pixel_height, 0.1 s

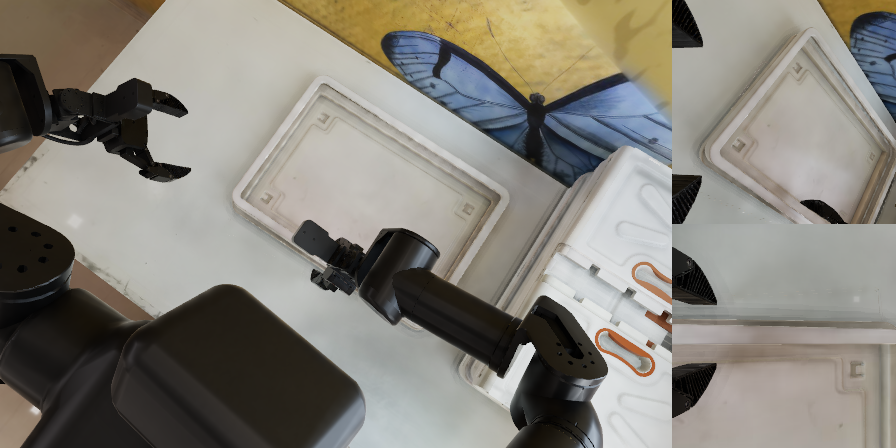R -19 1111 135, -30 93 21, 56 -1 83, 53. L -269 956 335, 61 79 6, 10 -1 -99, 104. Camera 1157, 0 98 19, 100 0 0

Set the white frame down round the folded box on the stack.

R327262043500501500460 L190144202500500500499
